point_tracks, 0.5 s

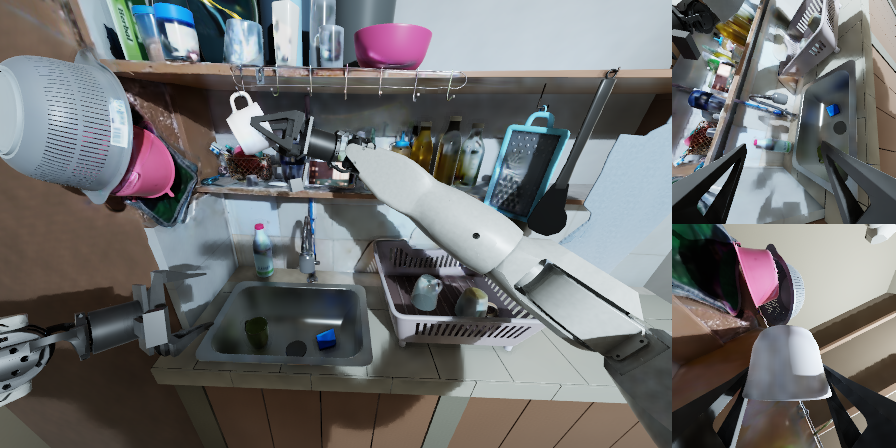R -145 -179 440, -93 -16 -32, 30 16 -94, 79. L -245 139 434, 64 -7 76, 15 99 -4, 89. Base. Camera 742, 1 -90 -44
0: (319.8, 144.8, 0.479)
1: (258.4, 132.9, 0.487)
2: (257.7, 120.8, 0.394)
10: (113.4, 326.0, 0.342)
11: (206.3, 329.9, 0.432)
12: (198.7, 270.5, 0.436)
base: (0.000, 0.000, 0.000)

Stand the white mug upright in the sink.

0: (317.6, 138.6, 0.458)
1: (253.4, 125.3, 0.449)
2: (251.6, 116.8, 0.395)
10: (113.5, 326.1, 0.343)
11: (206.4, 330.2, 0.432)
12: (198.7, 270.3, 0.436)
